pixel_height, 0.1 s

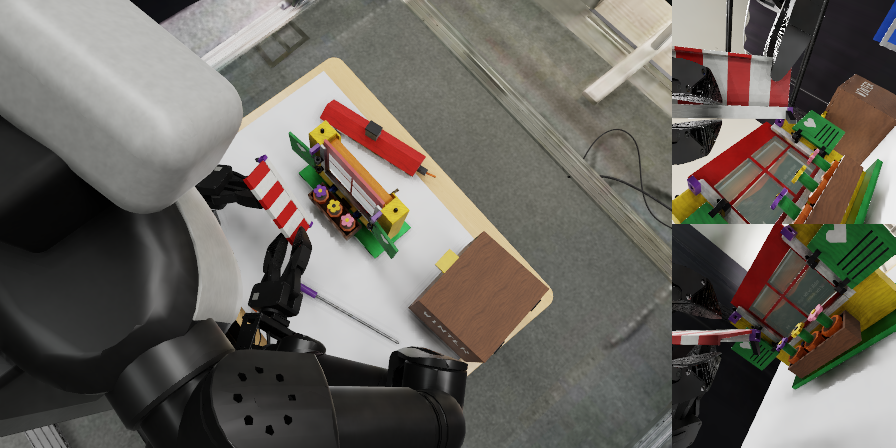R -82 961 228, 19 25 95, -80 61 0, 35. L -106 947 303, 96 -22 -18, 28 53 80, 14. Camera 1142, 0 97 25, 100 0 0

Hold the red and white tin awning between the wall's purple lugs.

R295226179500500500501 L281194195500500500486
